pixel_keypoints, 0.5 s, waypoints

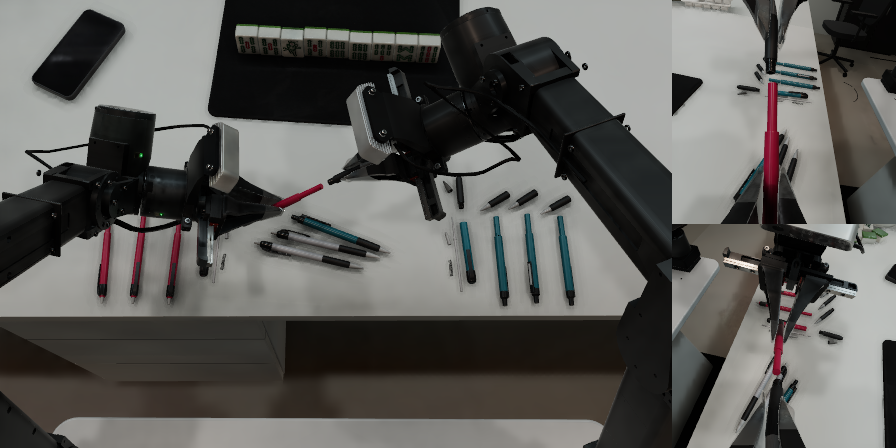R 22 -60 744, -81 34 48, -21 -93 31, 9. L -77 -21 793, 94 10 32, 7 86 -50, 10. Camera 850, 0 -37 -93

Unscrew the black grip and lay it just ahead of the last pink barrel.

R550378525460434529459410525 L267498463365502525359486519
